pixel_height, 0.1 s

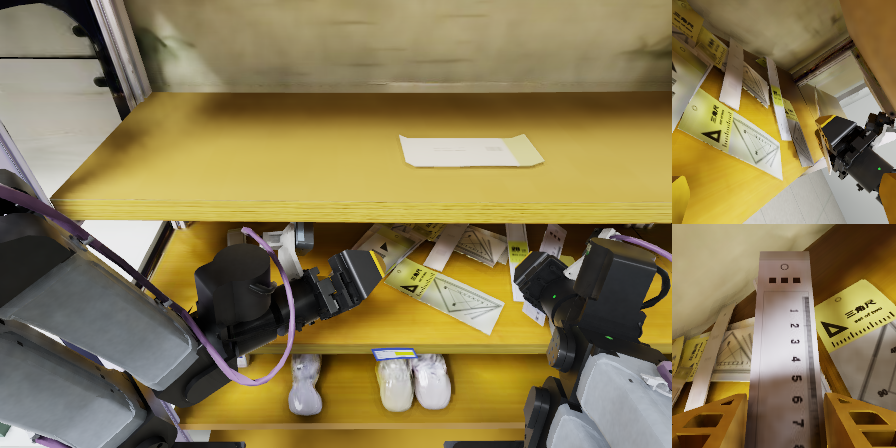R 309 444 399, 20 42 88, 79 46 -40, 34. L 26 402 363, 80 13 59, 42 -81 -40, 92. Camera 526, -1 65 76, 100 1 0

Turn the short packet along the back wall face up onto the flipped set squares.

R562267090502483472490 L347278106519494524501
